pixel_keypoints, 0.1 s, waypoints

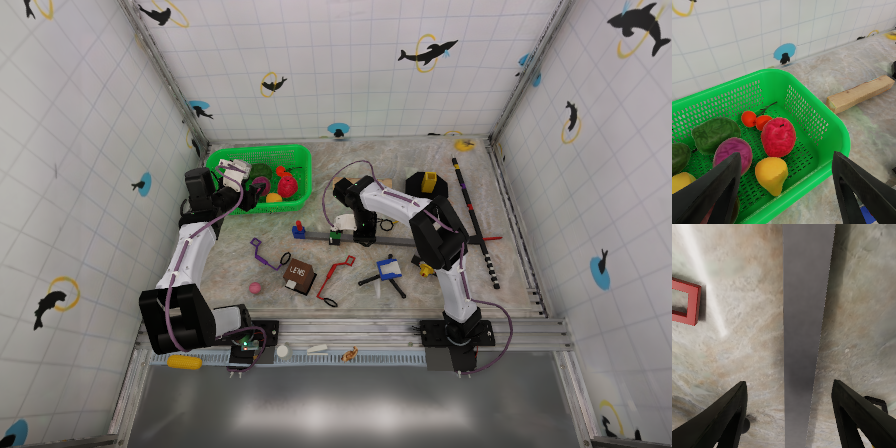R 99 43 1015, 14 51 85, 9 -86 50, 52. L -235 -120 909, 47 -48 74, 87 42 -27, 56. Camera 945, -4 -50 -87

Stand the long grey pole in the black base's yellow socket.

R528495523529535526530510519 L389464500431447498408430501
